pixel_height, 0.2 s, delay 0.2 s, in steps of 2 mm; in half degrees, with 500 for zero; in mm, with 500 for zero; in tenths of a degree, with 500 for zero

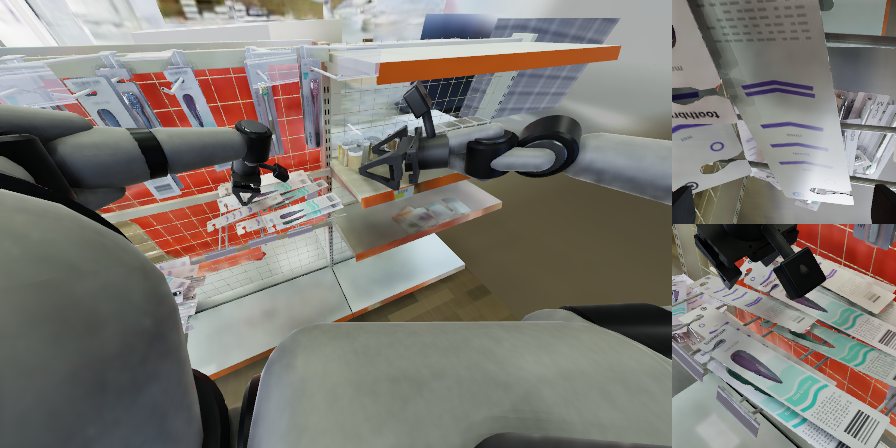R 71 199 372, -88 31 36, 38 0 93, 89. L -262 354 457, -37 93 1, 31 14 -94, 62. Base. Camera 1222, 0 72 69, 100 0 0

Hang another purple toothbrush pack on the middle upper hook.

R371159511500500500500 L254199417492480480501
